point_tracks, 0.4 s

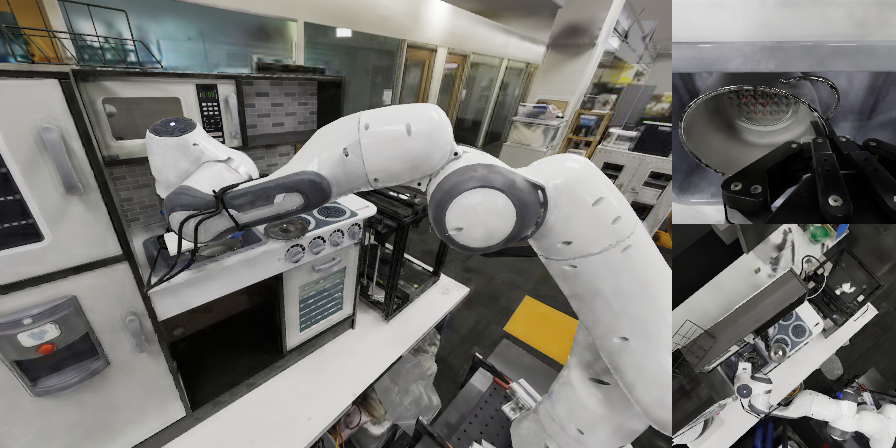R -347 72 682, -27 66 70, -78 27 -56, 4. Camera 910, 5 -88 -48
0: (188.6, 220.4, 0.598)
1: (198.9, 251.9, 0.689)
2: (188.2, 255.3, 0.675)

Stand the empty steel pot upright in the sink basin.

0: (189.1, 223.1, 0.601)
1: (204.0, 252.6, 0.697)
2: (183.8, 258.9, 0.672)
